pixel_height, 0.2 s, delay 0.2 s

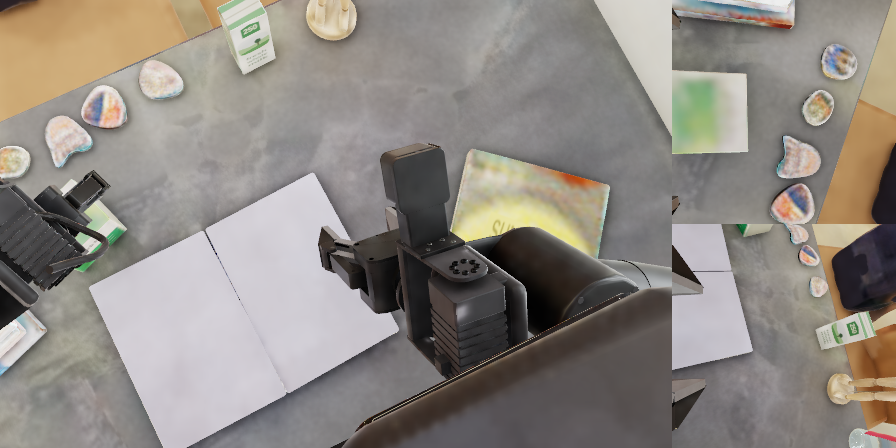R 25 696 123, -36 79 49, 92 22 32, 65. L -328 788 147, -25 94 24, 69 0 72, 107. Camera 919, 0 98 18, 100 0 0

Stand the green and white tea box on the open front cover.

R360230223500500500501 L070226086500499500499
